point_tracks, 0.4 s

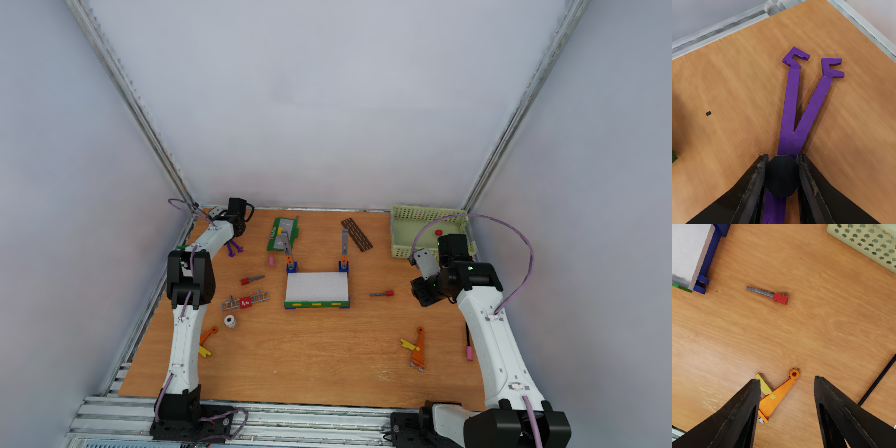R 228 179 750, -14 32 94, 92 -31 25, 37. L -442 34 1099, -57 13 81, 59 -62 51, 21. Camera 895, 0 -63 -77
0: (443.0, 285.1, 0.637)
1: (411.8, 294.3, 0.743)
2: (429.6, 286.5, 0.757)
10: (232.0, 229.3, 1.001)
11: (228.0, 229.4, 1.109)
12: (219.8, 235.9, 1.088)

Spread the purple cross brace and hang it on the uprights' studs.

0: (413.3, 316.8, 0.595)
1: (379.0, 297.6, 0.705)
2: (399.9, 291.7, 0.716)
10: (227.9, 221.7, 0.965)
11: (222.2, 224.2, 1.068)
12: (218.0, 227.5, 1.058)
